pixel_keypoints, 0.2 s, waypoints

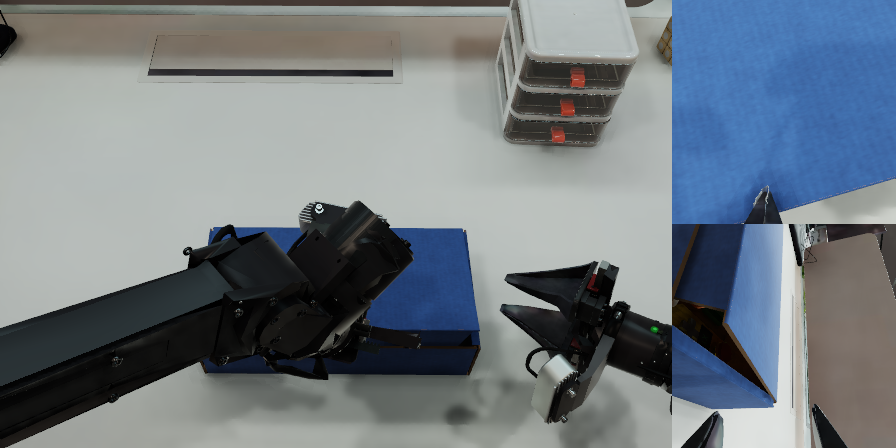R 181 72 674, -83 -35 44, -7 -71 -70, 44. L -1 95 651, 14 14 98, 96 22 -17, 0. Camera 698, 0 -58 -82

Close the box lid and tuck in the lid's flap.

R822707466697642490713561473 L478661522509661518489654518
